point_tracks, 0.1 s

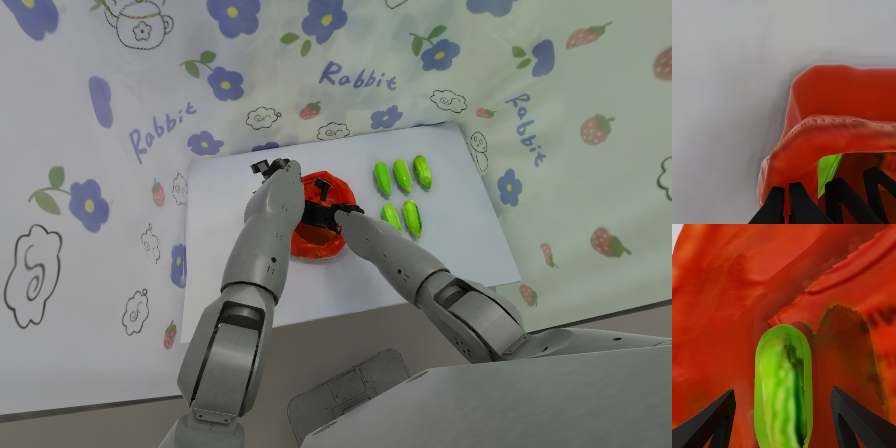R -126 -37 1008, -79 -12 60, 58 18 80, 60. L -182 -52 952, -30 27 91, 80 -44 40, 2. Base. Head -26 65. Camera 954, 0 -42 -91
0: (324.9, 216.0, 0.936)
1: (285.3, 208.9, 0.976)
2: (303.2, 214.4, 1.040)
10: (278.4, 190.6, 0.842)
11: (275.9, 204.2, 0.956)
12: (269.1, 207.4, 0.948)
base: (0.000, 0.000, 0.000)
head: (-0.446, 1.140)

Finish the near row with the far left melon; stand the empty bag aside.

0: (322.7, 215.9, 0.936)
1: (283.0, 209.3, 0.976)
2: (301.1, 214.7, 1.040)
10: (279.2, 190.5, 0.842)
11: (276.3, 204.2, 0.956)
12: (270.2, 207.1, 0.948)
head: (-0.446, 1.139)
